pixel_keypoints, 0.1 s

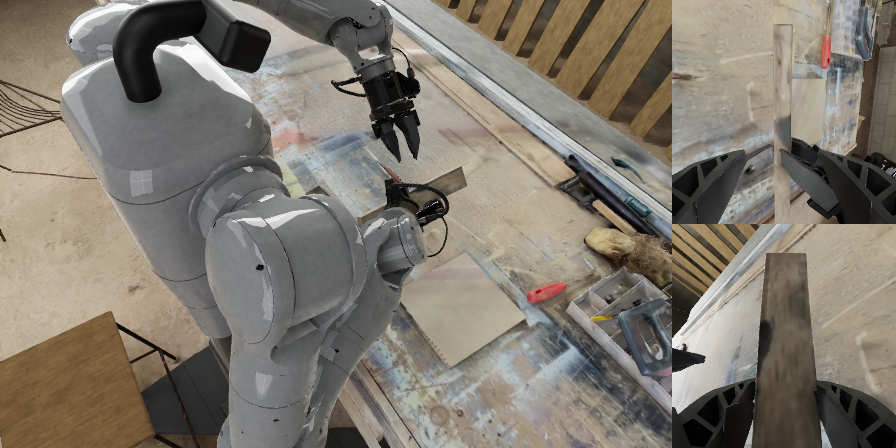R 142 -39 938, 26 -30 92, 36 91 19, 42. L 139 -140 937, 36 91 20, 37 5 -93, 55. Camera 840, 1 -61 -79

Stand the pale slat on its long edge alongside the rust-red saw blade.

R561497499568464503572477495 L550319502579401505561405498
